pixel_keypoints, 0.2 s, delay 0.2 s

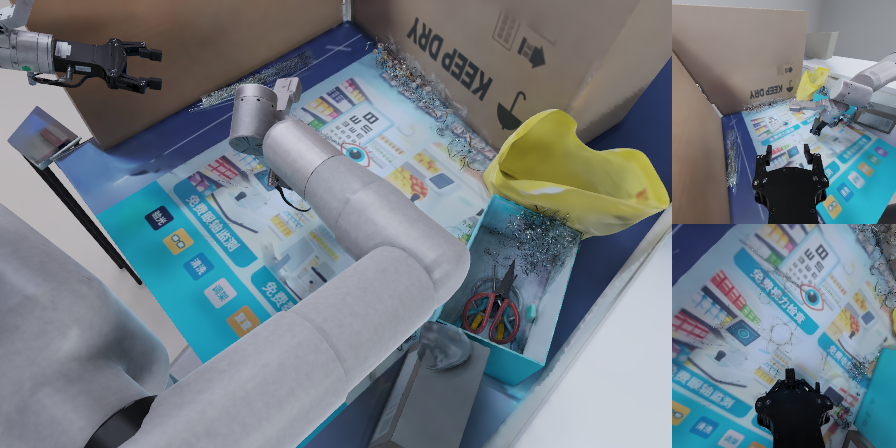R -60 -66 895, 21 29 93, 98 0 -22, 0. L -294 -249 763, 92 2 39, 20 84 -51, 60. Camera 806, 0 -53 -85

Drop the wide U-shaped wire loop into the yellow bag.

R506394417517431430527424430 L232251500317296498317243502
